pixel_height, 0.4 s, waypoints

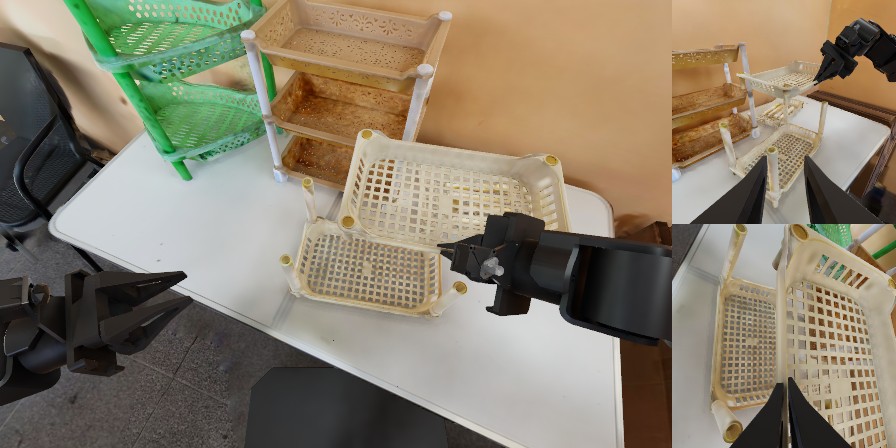R 140 344 161, -55 66 51, 17 -51 84, 3. L -179 325 103, 90 4 43, 43 0 -90, 28. Base. Camera 586, 0 87 50, 100 0 0

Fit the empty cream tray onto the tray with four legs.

R397253235501496503497 L177290261500500500501 B500500500
